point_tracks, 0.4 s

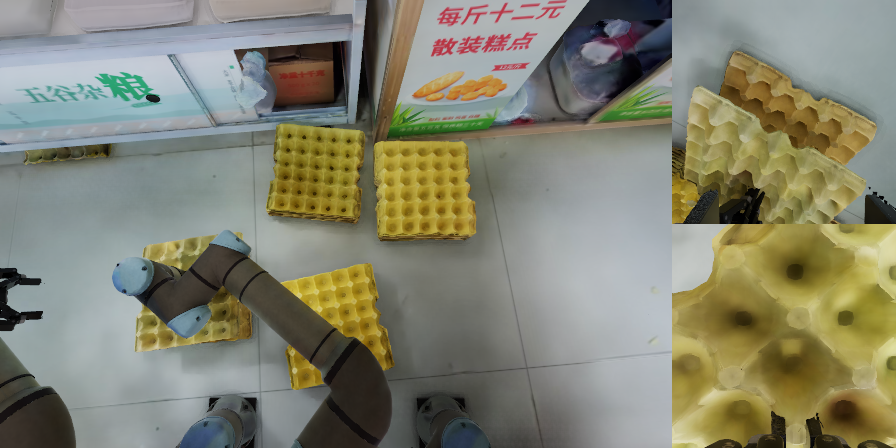R -393 177 1013, 1 25 97, -64 75 -19, 13. L -692 173 859, 65 13 75, -43 -74 51, 87. Camera 1177, 0 -25 -97
0: (175.5, 283.9, 0.897)
1: (198.4, 283.2, 1.016)
2: (189.8, 292.6, 1.010)
10: (-30.4, 299.0, 0.769)
11: (40.7, 279.1, 0.886)
12: (41.7, 317.7, 0.832)

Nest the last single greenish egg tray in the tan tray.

0: (182.3, 286.1, 0.950)
1: (201.8, 287.0, 1.068)
2: (196.9, 292.4, 1.064)
10: (-30.4, 298.9, 0.770)
11: (40.7, 279.0, 0.886)
12: (41.8, 317.7, 0.832)
